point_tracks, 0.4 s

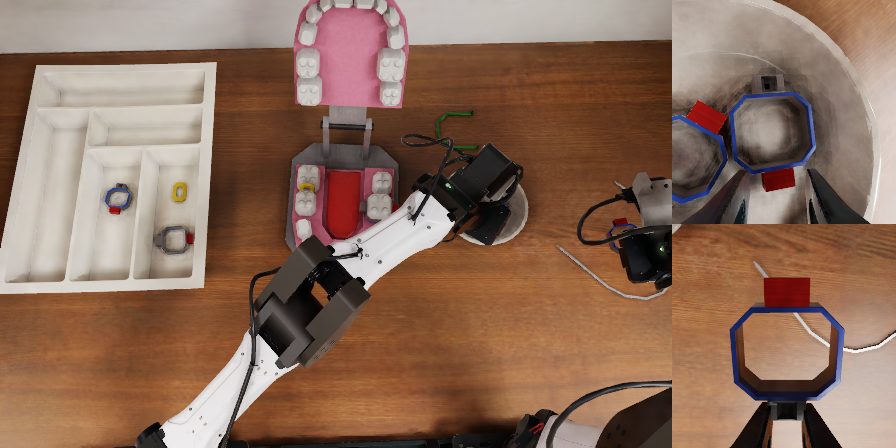R 416 50 773, 5 19 98, 99 -13 -3, 15. L 258 -10 947, 50 10 86, 72 50 -48, 29. Camera 906, 1 -36 -93
0: (682.7, 246.3, 0.655)
1: (621.8, 261.3, 0.773)
2: (647.2, 257.9, 0.772)
10: (466.0, 209.4, 0.844)
11: (499.5, 225.4, 0.935)
12: (475.0, 211.1, 0.959)

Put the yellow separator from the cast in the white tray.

0: (682.7, 246.2, 0.655)
1: (627.3, 260.5, 0.773)
2: (641.7, 258.5, 0.773)
10: (471.5, 190.7, 0.776)
11: (515.6, 202.1, 0.859)
12: (489.0, 185.9, 0.884)
